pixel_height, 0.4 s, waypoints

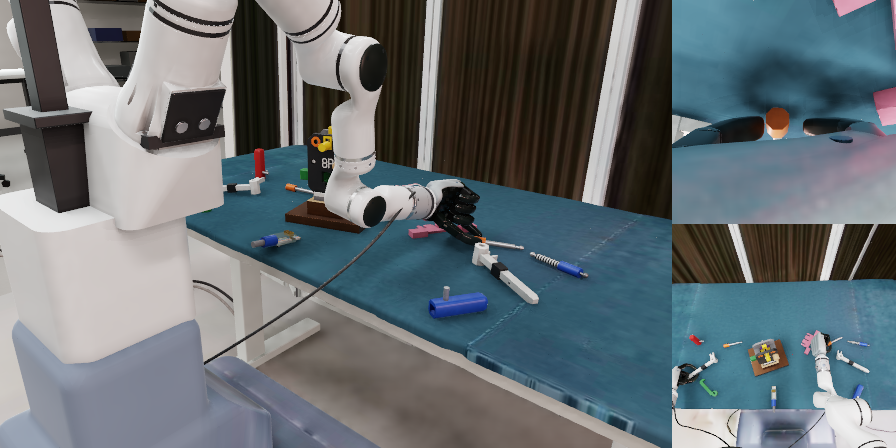R 266 366 900, 64 75 -17, 26 -1 96, 29, tips -10 97 121, -26 120 148, -24 69 86, -40 74 73, -55 78 62. L -298 365 1241, 75 64 -15, 19 0 98, 27, tips -12 95 120, 3 121 150, 10 72 83, 28 75 80, 45 79 71. Camera 377, 0 35 94, 100 0 0

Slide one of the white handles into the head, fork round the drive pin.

R477241006500500500471t501502496i500494498 L218188011500500500473t499503495i500493498
